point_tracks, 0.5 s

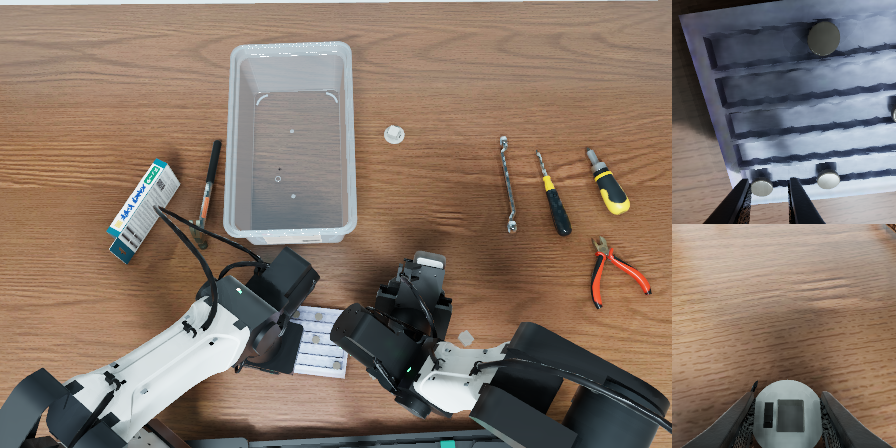R 120 77 922, 21 -61 76, 97 19 -12, 32. L -95 181 890, 4 35 94, 97 20 -11, 19. Camera 926, -3 -34 -94
0: (407.6, 337.4, 0.830)
1: (400.5, 272.9, 0.925)
2: (435.4, 280.0, 0.919)
10: (255.9, 336.3, 0.778)
11: (282.3, 355.1, 0.888)
12: (255.9, 348.9, 0.892)

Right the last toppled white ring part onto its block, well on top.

0: (406.9, 337.2, 0.831)
1: (402.5, 272.5, 0.925)
2: (433.8, 279.1, 0.919)
10: (256.8, 337.0, 0.779)
11: (282.0, 356.2, 0.889)
12: (254.9, 349.9, 0.893)
